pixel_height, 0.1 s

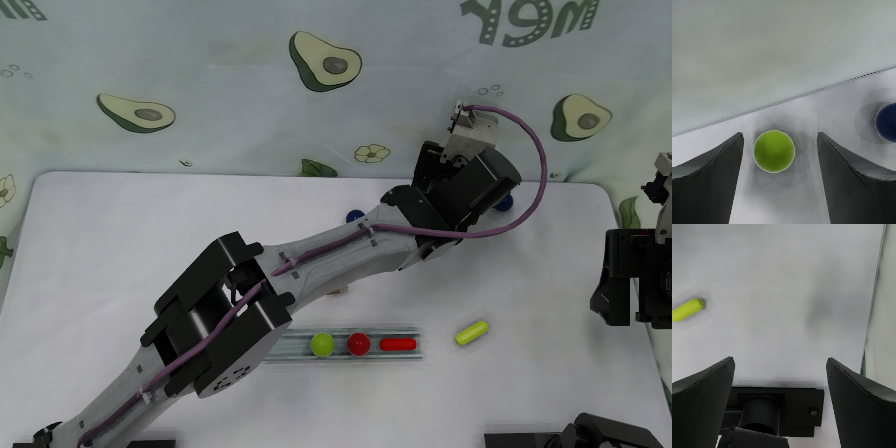R 348 560 144, -1 91 41, 100 0 2, 69. L 181 686 358, 27 57 78, 95 -1 -32, 56. Camera 729, 1 92 39, 100 -1 0

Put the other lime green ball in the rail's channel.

R627299169500500500501 L439195021497500503499
